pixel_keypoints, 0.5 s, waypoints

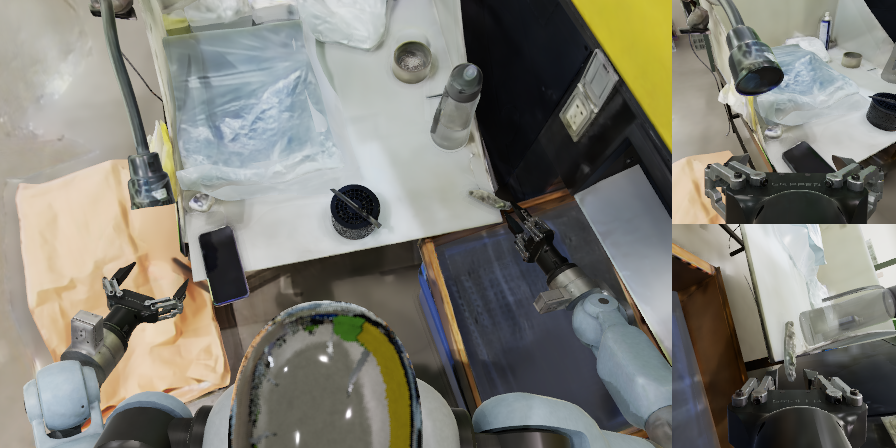R 376 -29 1286, -40 -73 56, 14 -65 -74, 33. L -317 85 1089, 25 -54 80, 95 28 -10, 104. Camera 1215, -1 -34 -94

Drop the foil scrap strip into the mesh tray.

R702534506666483503674463508
